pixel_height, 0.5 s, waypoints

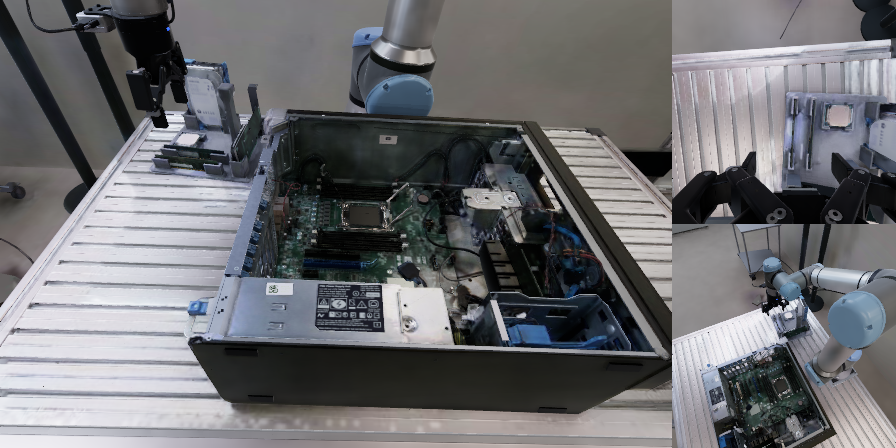R -286 333 585, 0 100 0, 8 0 100, 88. Camera 468, 3 72 69, 100 -4 0

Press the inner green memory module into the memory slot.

R181140077500505499500
